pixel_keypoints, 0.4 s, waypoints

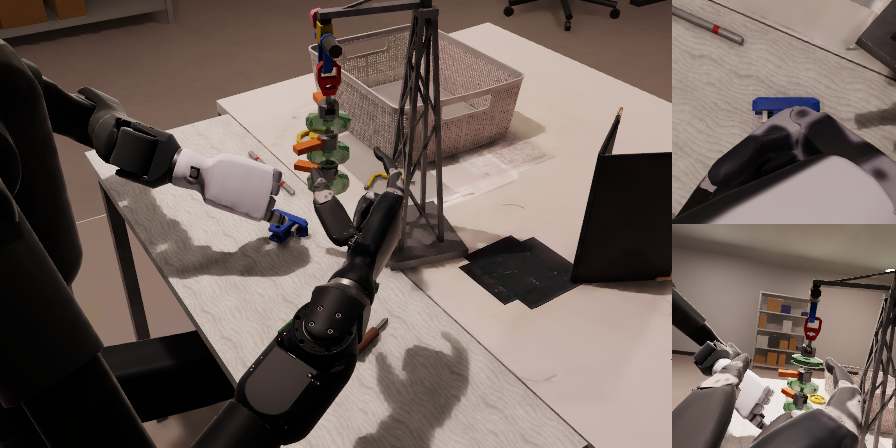R 11 -70 844, -45 -76 47, 89 -37 27, 70, tips 6 79 173, 7 165 178, -12 101 122, -23 102 121, -37 101 123. L -98 -13 1111, 30 43 85, 85 30 -44, 34, tips 29 106 163, 31 163 168, 30 111 106, 50 114 101, 65 118 97. Camera 683, -1 -82 -58

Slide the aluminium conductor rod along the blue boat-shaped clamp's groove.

R560529500472433499545390501t500501500i500499500m500500500 L410456522457518518425501521t500501500i500499500
